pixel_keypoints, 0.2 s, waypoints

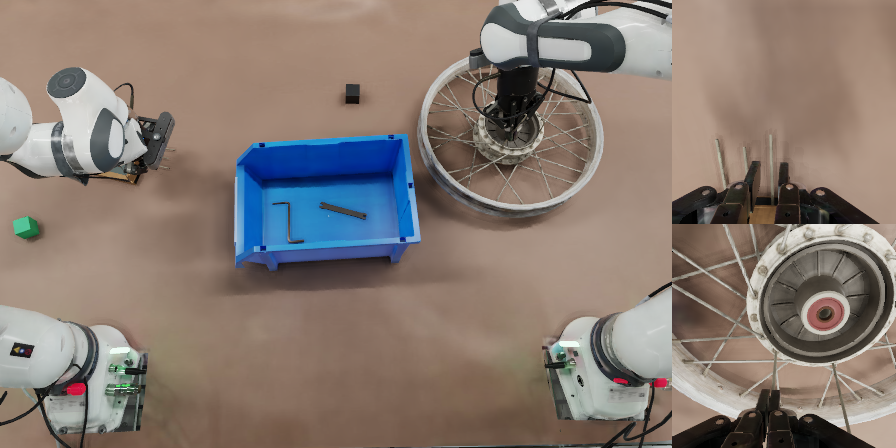R 378 -194 1034, 16 69 70, 94 -32 10, 2. L -441 -149 1158, 3 28 96, -25 93 -26, 17. Camera 1065, -1 -33 -94

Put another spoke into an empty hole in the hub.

R677290511669366510675362509 L297375500317416501321400499
